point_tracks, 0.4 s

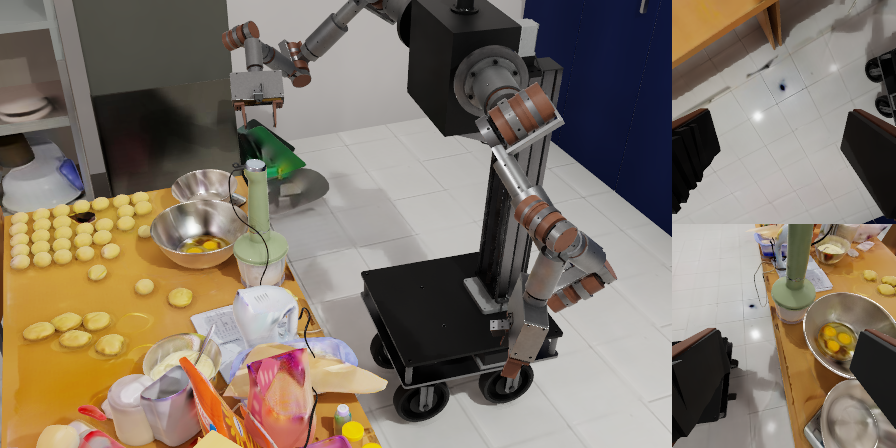R -209 -280 2112, 11 96 -27, -99 8 -13, 72. L 325 248 1439, -18 80 57, 16 -55 82, 72. Base. Head 0 37. Camera 1282, 0 -83 -56
0: (256.4, 82.8, 2.144)
1: (276.9, 121.2, 2.118)
2: (243.4, 123.3, 2.106)
10: (530.2, 309.2, 1.370)
11: (508.7, 339.6, 1.477)
12: (510.0, 373.6, 1.402)
base: (0.000, 0.000, 0.000)
head: (0.000, 0.653)

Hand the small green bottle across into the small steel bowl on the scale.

0: (256.3, 82.7, 2.144)
1: (276.8, 121.1, 2.118)
2: (243.3, 123.2, 2.105)
10: (530.2, 309.1, 1.370)
11: (508.7, 339.6, 1.477)
12: (510.0, 373.6, 1.402)
base: (0.017, -0.009, -0.004)
